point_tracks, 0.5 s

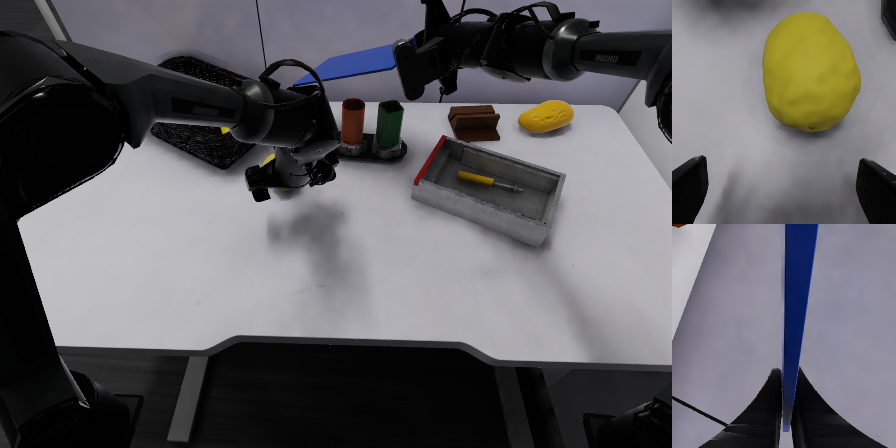R 126 -293 645, -39 -40 83, -34 -77 -54, 4. L -84 -65 668, -25 24 94, 90 -30 32, 82. Camera 536, -1 -63 -77
0: (460.9, 47.4, 0.546)
1: (414.6, 52.3, 0.651)
2: (411.1, 37.4, 0.638)
10: (298.2, 157.4, 0.555)
11: (314.3, 177.7, 0.684)
12: (257.4, 194.0, 0.651)

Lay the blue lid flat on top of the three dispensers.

0: (463.5, 66.4, 0.625)
1: (401.8, 62.1, 0.702)
2: (400.9, 50.9, 0.688)
10: (290.5, 144.9, 0.553)
11: (292.1, 158.0, 0.683)
12: (238.4, 178.8, 0.635)
